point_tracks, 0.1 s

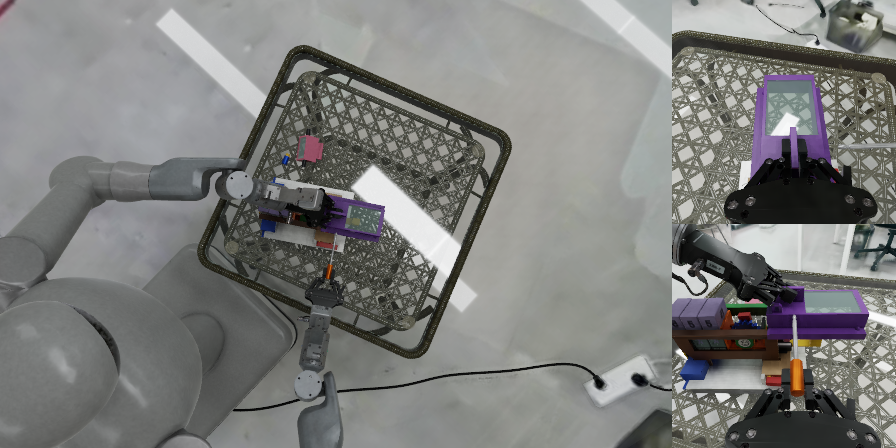R -17 118 1344, 17 -91 37, 98 18 -1, 12. L 1 -25 1349, 85 22 47, -20 98 -9, 6. Camera 1491, 0 -10 -99
0: (318.9, 325.7, 1.300)
1: (321.8, 273.7, 1.345)
2: (335.2, 276.2, 1.344)
10: (290.1, 201.0, 1.292)
11: (335.2, 218.7, 1.348)
12: (337.4, 207.7, 1.350)

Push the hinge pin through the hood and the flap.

0: (318.9, 325.8, 1.300)
1: (324.2, 274.2, 1.344)
2: (332.7, 275.8, 1.344)
10: (286.8, 200.6, 1.293)
11: (332.2, 217.0, 1.349)
12: (333.9, 208.6, 1.351)
